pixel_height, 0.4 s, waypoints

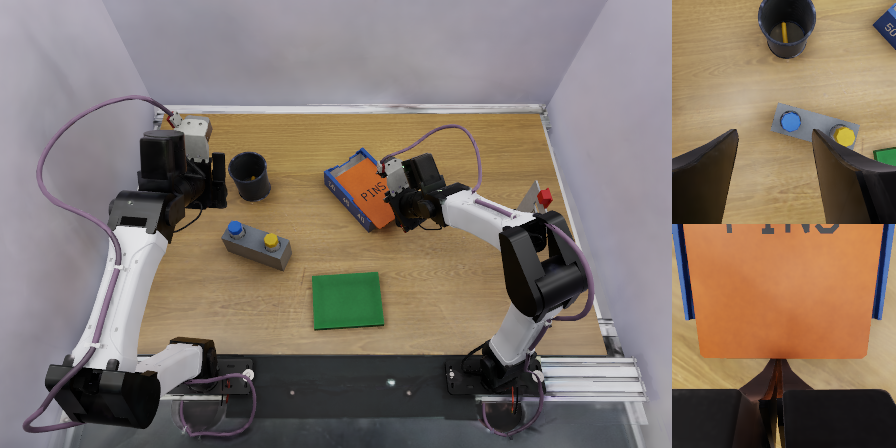R 141 929 528, -36 82 44, 79 1 61, 0. L -257 716 482, 7 64 76, 100 0 -9, 59. Camera 979, -1 87 49, 100 1 0

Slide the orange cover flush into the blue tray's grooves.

R391209059502502500500 L208188263500500500501
